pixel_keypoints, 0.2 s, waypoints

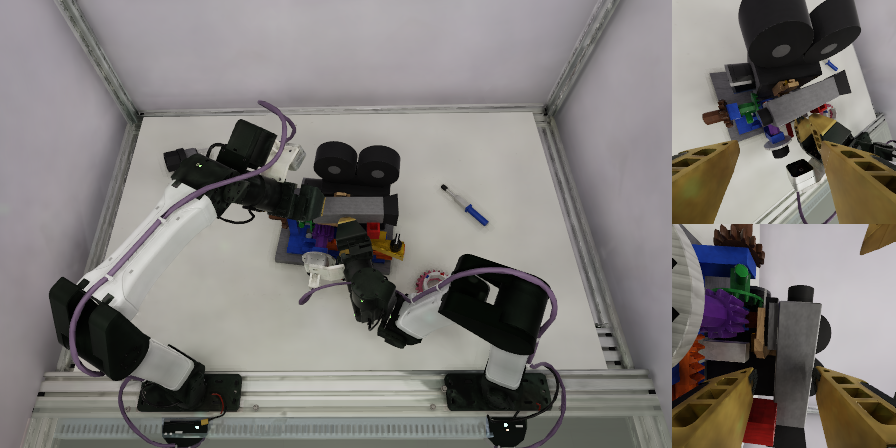R 21 10 927, -23 -83 51, -8 -51 -86, 53. L -71 -39 863, 51 13 85, 83 17 -53, 80. Camera 966, -2 -49 -87

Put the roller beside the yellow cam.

R535601467524533476519504470 L421451500485476498442464502
